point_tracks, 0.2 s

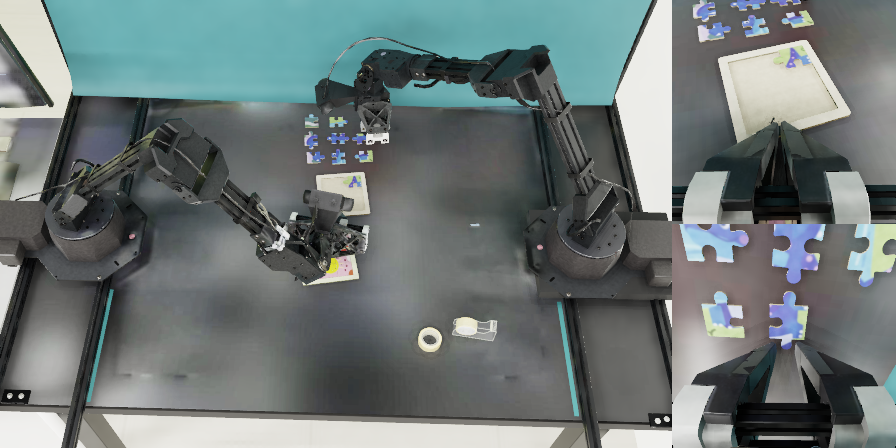R 79 -191 1623, 1 57 82, -9 -82 57, 14. L 1 -20 1504, 21 -49 85, 97 18 -14, 0. Camera 1254, 0 -56 -83
0: (374.7, 95.4, 1.524)
1: (373.7, 141.1, 1.613)
2: (371.8, 129.0, 1.632)
10: (323.0, 245.1, 1.403)
11: (341.5, 215.0, 1.503)
12: (331.7, 213.3, 1.506)

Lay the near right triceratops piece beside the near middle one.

0: (365.0, 95.7, 1.484)
1: (365.0, 142.4, 1.573)
2: (363.2, 130.3, 1.592)
10: (321.7, 246.9, 1.411)
11: (339.2, 217.6, 1.513)
12: (329.4, 215.8, 1.515)
